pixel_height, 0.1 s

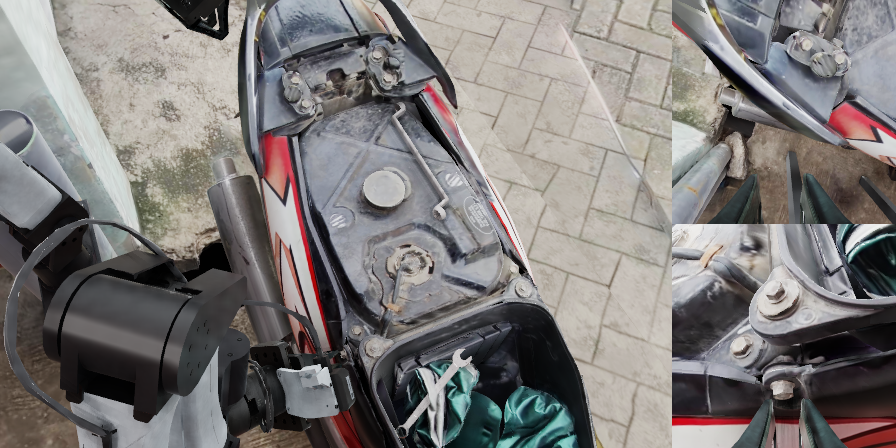R -9 744 250, 72 46 52, 28 50 -82, 15. L -147 493 581, 24 94 23, 68 0 -74, 21. Camera 908, 0 85 52, 100 0 0

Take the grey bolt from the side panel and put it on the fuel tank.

R333359163498498499499 L214024415500500500502
